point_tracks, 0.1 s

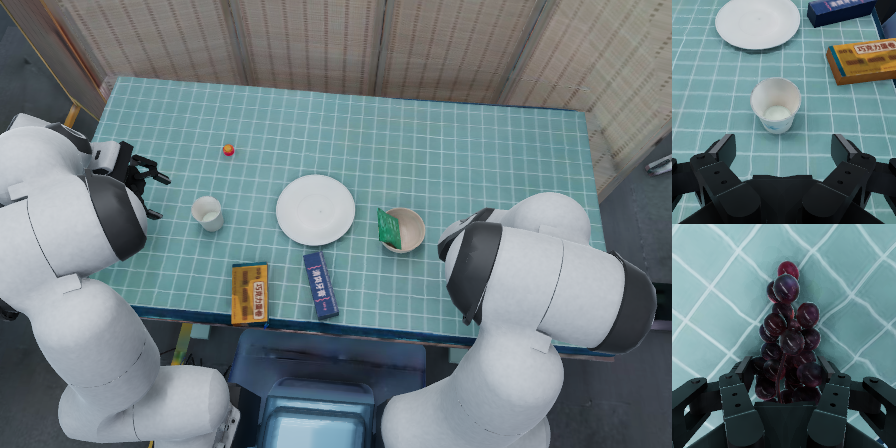R 369 140 1186, -1 41 91, 59 74 -32, 54. L -406 -59 1132, 63 36 69, -7 91 -41, 85. Camera 1160, 1 -40 -91
0: (502.1, 264.6, 1.077)
1: (475.8, 269.3, 1.198)
2: (496.6, 292.7, 1.174)
10: (114.5, 176.9, 1.050)
11: (157.7, 219.0, 1.111)
12: (167.6, 179.4, 1.154)

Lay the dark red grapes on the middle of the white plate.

0: (502.3, 264.6, 1.075)
1: (481.6, 275.6, 1.190)
2: (491.1, 286.3, 1.179)
10: (114.6, 176.9, 1.050)
11: (157.8, 219.0, 1.111)
12: (167.7, 179.5, 1.154)
